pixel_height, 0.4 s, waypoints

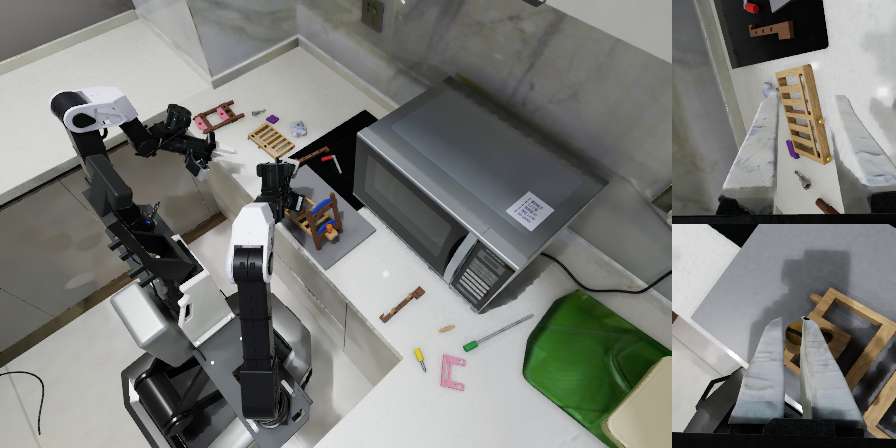R -135 897 656, 9 71 70, 96 14 -26, 14. L -316 884 784, 82 55 17, -53 84 -14, 30. Camera 989, 0 85 53, 100 0 0

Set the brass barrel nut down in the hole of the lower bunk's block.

R293198064506503463486 L223141088454449498501
